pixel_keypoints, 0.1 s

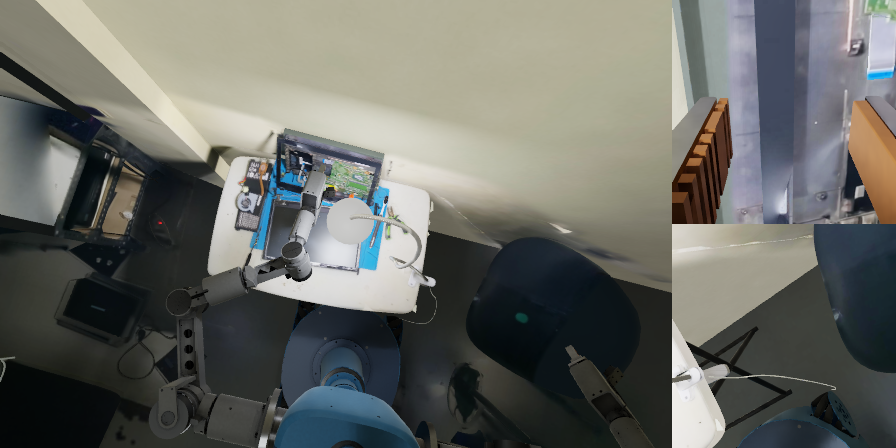R 557 314 883, 11 -38 92, 66 71 22, 68. L -42 -149 1136, 22 -75 62, -13 61 78, 30. Camera 1329, 0 -16 -99

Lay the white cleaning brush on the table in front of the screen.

R770768500 L473478490483440488485425494
